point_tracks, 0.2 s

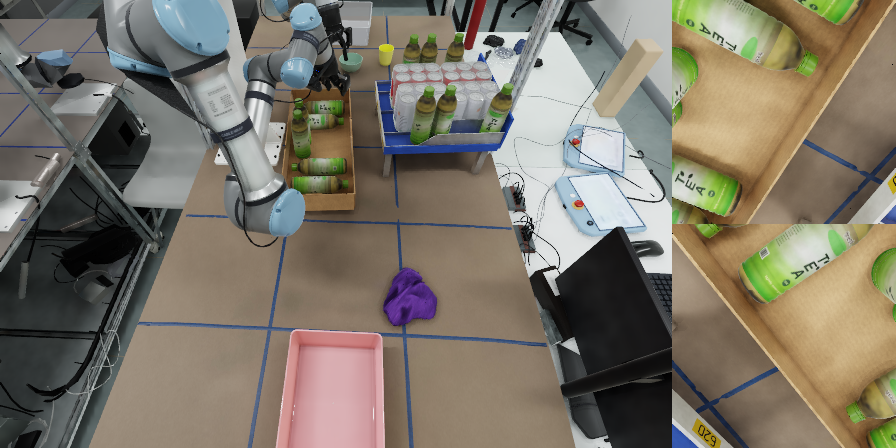R 1 -448 1158, 26 24 94, -83 -45 34, 55. L 10 -596 1261, 23 83 52, 88 -40 26, 57. Camera 1015, -3 -58 -81
0: (326.2, 66.3, 1.045)
1: (345.7, 93.7, 1.145)
2: (327.1, 86.6, 1.170)
10: (331.2, 23.5, 1.199)
11: (347.9, 57.7, 1.271)
12: (329.6, 63.5, 1.251)

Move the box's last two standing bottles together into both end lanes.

0: (300.0, 71.9, 1.077)
1: (319.5, 95.1, 1.185)
2: (299.3, 91.2, 1.202)
10: (306.2, 37.6, 1.201)
11: (321.9, 73.1, 1.264)
12: (301.4, 76.3, 1.255)
